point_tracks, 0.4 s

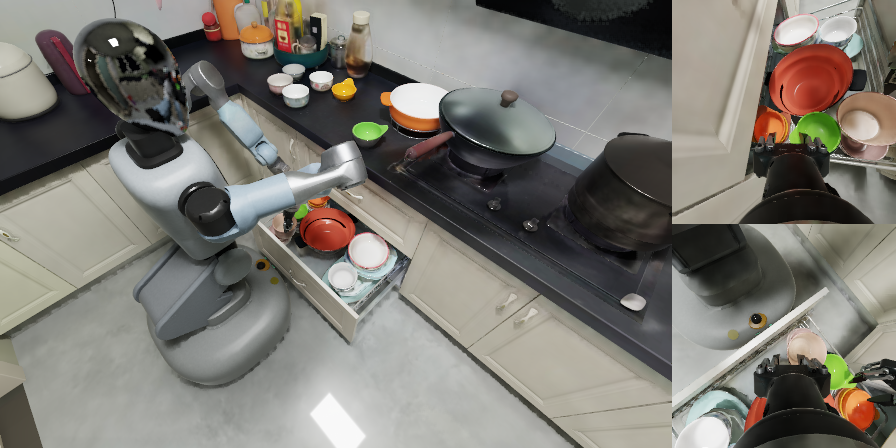R -227 17 1324, -26 50 83, -11 -87 48, 40. L -158 -134 1469, 49 56 66, -62 76 -19, 54. Camera 1334, 1 -61 -79
0: (288.8, 213.9, 1.225)
1: (285.6, 233.7, 1.310)
2: (285.3, 222.1, 1.339)
10: (290.1, 181.2, 1.389)
11: (299.6, 202.6, 1.462)
12: (309.1, 191.6, 1.476)

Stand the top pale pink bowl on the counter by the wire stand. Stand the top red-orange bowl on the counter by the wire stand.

0: (288.8, 213.7, 1.225)
1: (285.7, 233.6, 1.310)
2: (285.3, 221.9, 1.339)
10: (291.1, 180.8, 1.386)
11: (300.8, 202.3, 1.458)
12: (310.3, 191.1, 1.471)
